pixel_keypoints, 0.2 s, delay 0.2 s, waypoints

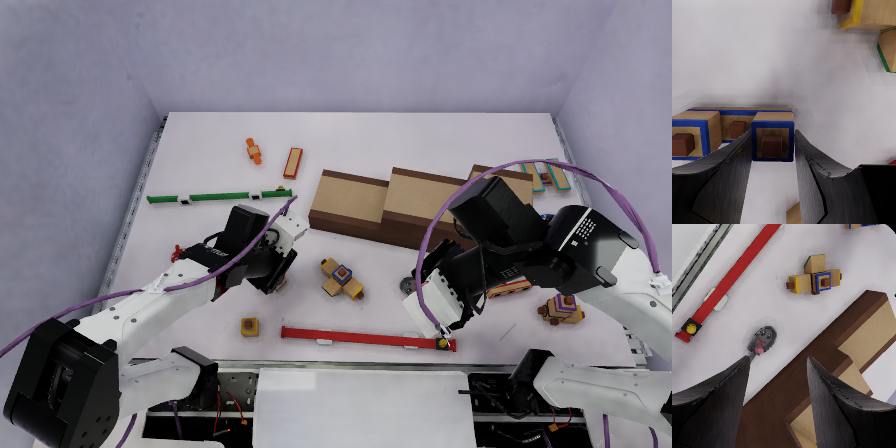R 143 98 631, -58 44 68, -58 -82 4, 45. L -128 106 854, 38 6 92, 75 57 -34, 31. Camera 836, -2 -51 -86

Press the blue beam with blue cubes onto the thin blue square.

R653548500603619500577565500 L409583500446581505440572493
